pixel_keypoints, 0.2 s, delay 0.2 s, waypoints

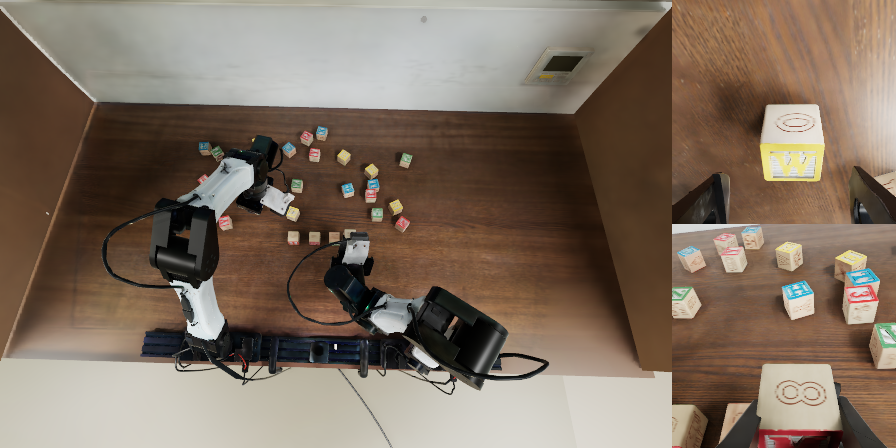R 37 41 890, -5 -74 67, 99 3 11, 30. L -230 -63 967, -22 25 94, -29 91 -30, 56. Camera 933, 0 -36 -93

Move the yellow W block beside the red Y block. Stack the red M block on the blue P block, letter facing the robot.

R521578537512517527527518520 L422450537417491528426458532
